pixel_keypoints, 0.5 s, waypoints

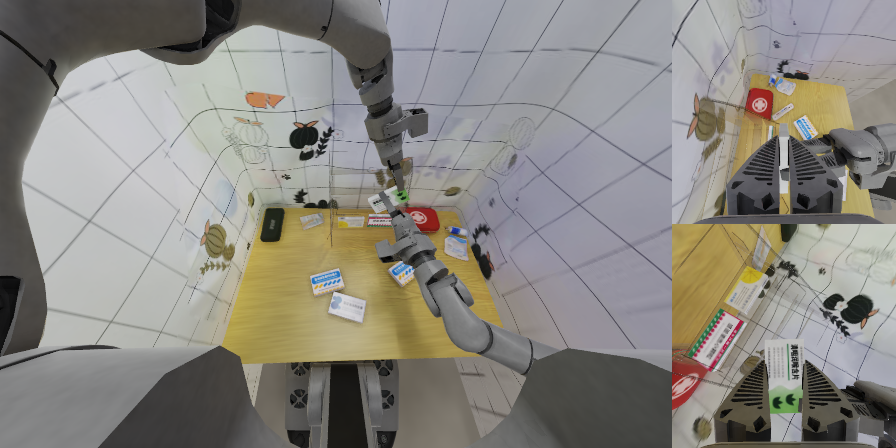R 170 -74 640, -18 -68 71, -50 -56 -66, 65. L 203 -123 600, 41 59 69, 3 75 -66, 15. Base. Head 0 53. Camera 745, 0 -60 -80

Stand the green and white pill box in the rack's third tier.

R564504500555484521543448476 L556395500565446505562439494 B500500500 E500499
